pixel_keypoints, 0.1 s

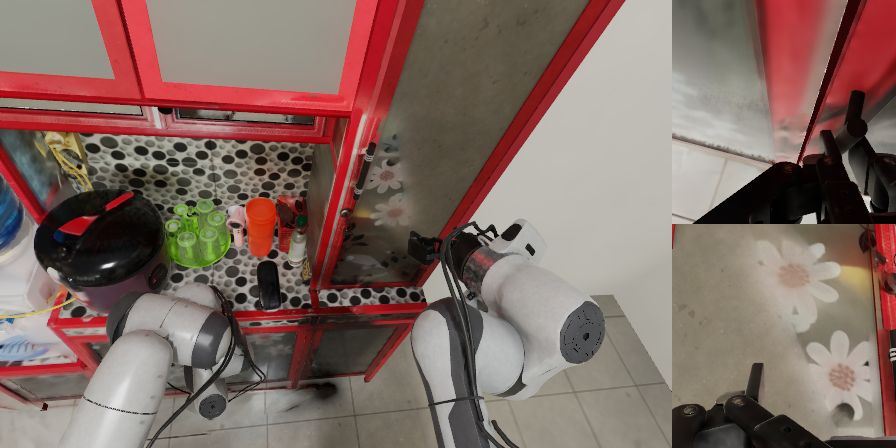R 185 19 742, -26 -30 92, -97 7 -25, 87. L -435 470 1311, -35 1 94, 92 -21 34, 14. Camera 1095, 17 -61 -78

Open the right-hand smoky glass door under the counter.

R632550500622512501568518499 L374727499376706497369709501
